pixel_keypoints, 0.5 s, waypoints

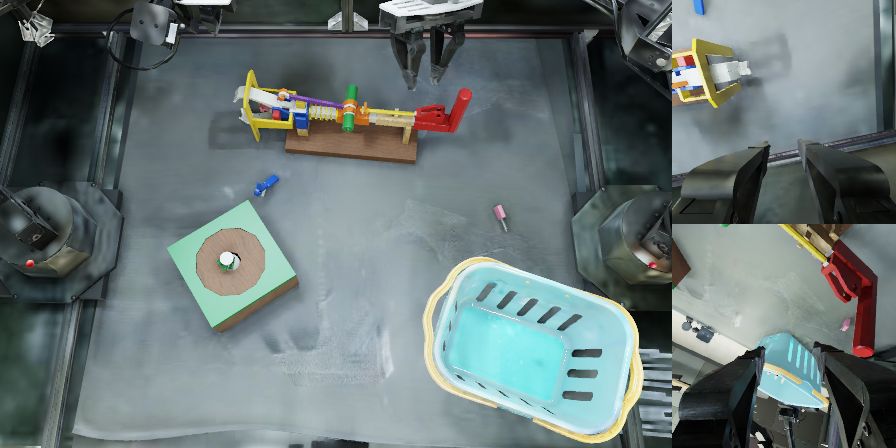R 124 -206 765, -6 78 63, 84 -30 45, 36. L -203 -302 830, 2 32 95, -97 -24 10, 24. Camera 862, -2 -32 -95

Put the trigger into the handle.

R561179458538314477549290483 L347130500357205500382213500
